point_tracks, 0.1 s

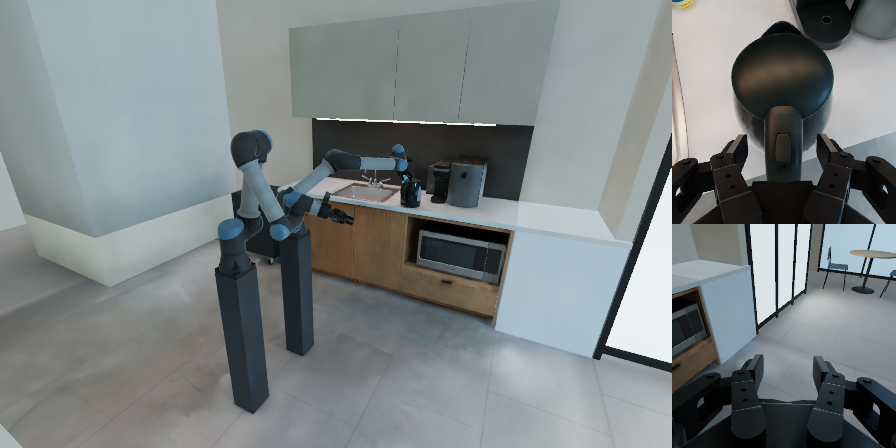R 68 -16 1546, 93 35 8, -5 35 -94, 45. L 532 -333 2478, 36 67 65, 70 27 -66, 62. Camera 796, 0 -93 -36
0: (326.6, 211.4, 1.536)
1: (350.6, 218.2, 1.576)
2: (350.4, 222.9, 1.515)
10: (403.1, 167.3, 2.400)
11: (411.3, 180.7, 2.451)
12: (402.1, 178.8, 2.505)

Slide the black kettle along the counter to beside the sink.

0: (326.7, 211.4, 1.536)
1: (350.6, 218.3, 1.577)
2: (350.4, 222.9, 1.515)
10: (401.5, 160.6, 2.357)
11: (409.9, 174.3, 2.409)
12: (400.7, 172.5, 2.463)
